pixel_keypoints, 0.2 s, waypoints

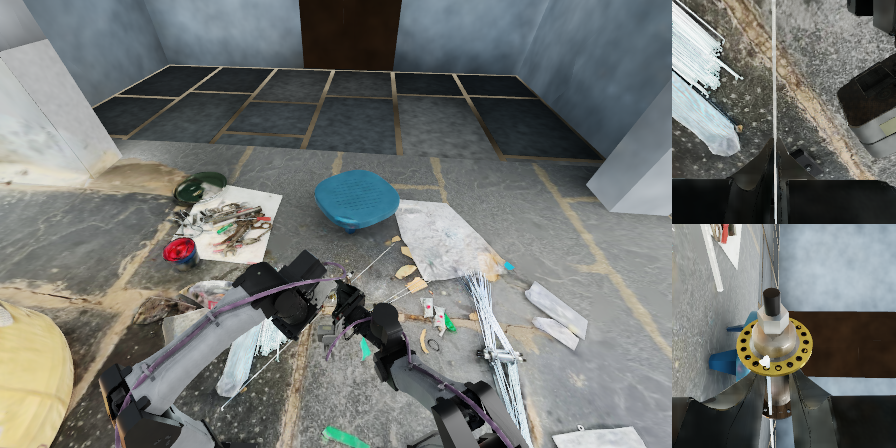R 5 172 753, -74 -44 50, -2 -74 -68, 17. L -96 264 655, 18 54 82, 74 47 -47, 1. Camera 876, 0 -70 -71

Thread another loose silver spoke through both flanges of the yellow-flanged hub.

R537632500502595493502590508 L445640486465660493462655488
